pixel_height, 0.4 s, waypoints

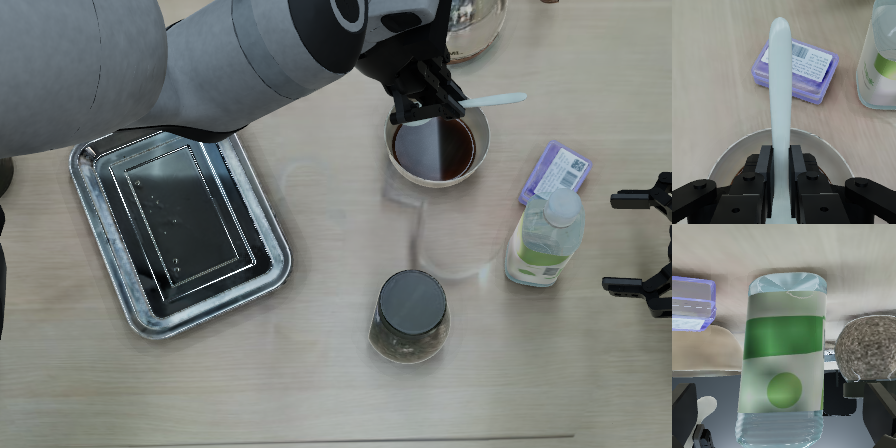R 283 805 274, -89 42 18, -21 -3 -98, 85. L 115 759 411, 60 79 -11, -17 -1 -99, 9. Camera 893, 0 94 34, 100 0 0

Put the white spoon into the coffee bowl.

R614242088500500500500 L462121088501499501492
